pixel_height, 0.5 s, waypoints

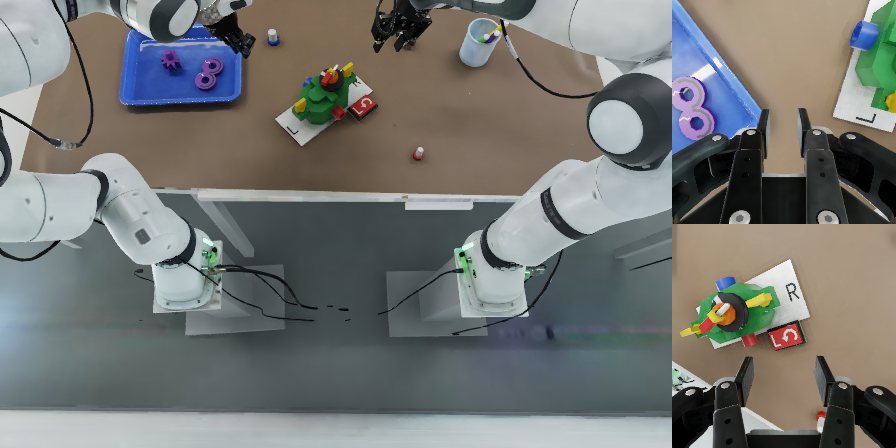R 132 809 710, -33 94 -5, 89 33 33, 57. L -216 814 700, 15 97 18, 84 -3 -54, 25. Camera 1001, 1 95 31, 100 -1 0

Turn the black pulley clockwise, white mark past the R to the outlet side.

R376048188514448491501 L233052192503500502499
